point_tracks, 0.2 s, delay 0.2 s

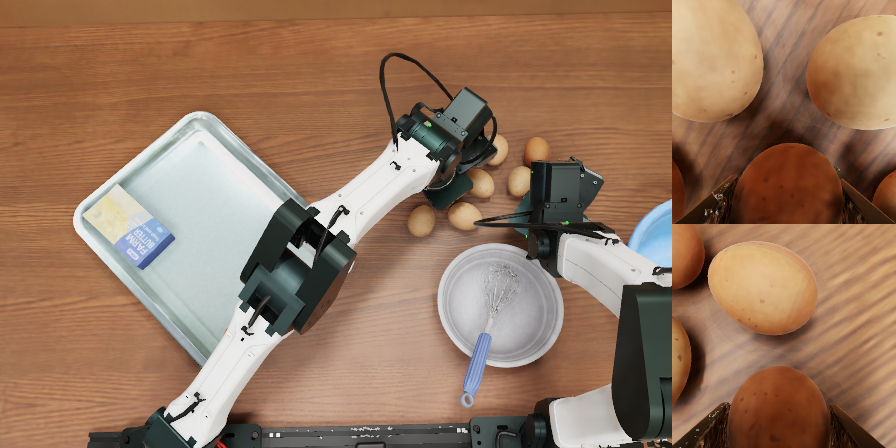R 345 -15 928, 33 -17 93, 83 52 -20, 40. L 175 -63 951, 26 16 95, 57 77 -29, 44. Camera 898, -1 -34 -94
0: (549.3, 227.9, 0.817)
1: (531.3, 205.5, 0.934)
2: (565.1, 224.5, 0.922)
10: (434.1, 167.7, 0.836)
11: (453.3, 200.6, 0.941)
12: (429.1, 171.5, 0.960)

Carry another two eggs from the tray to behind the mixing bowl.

0: (549.2, 227.5, 0.817)
1: (526.1, 203.5, 0.937)
2: (568.3, 226.9, 0.922)
10: (433.1, 166.9, 0.837)
11: (455.8, 203.2, 0.940)
12: (426.0, 167.6, 0.963)
